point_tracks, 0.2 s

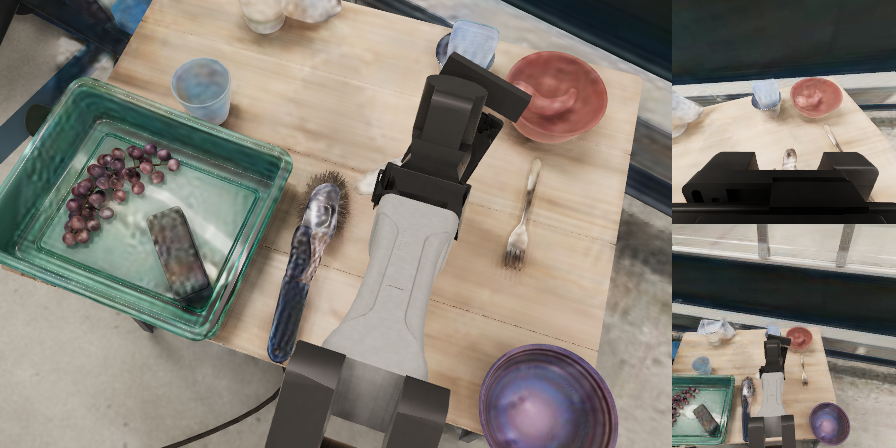R 135 -87 746, 35 -42 84, 85 52 -9, 24. Camera 756, 0 -39 -92
0: (420.3, 190.7, 0.645)
1: (427.2, 146.7, 0.748)
2: (457.3, 164.6, 0.744)

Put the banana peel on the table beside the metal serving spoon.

0: (393.3, 139.5, 0.672)
1: (407.4, 106.3, 0.774)
2: (420.5, 113.8, 0.773)
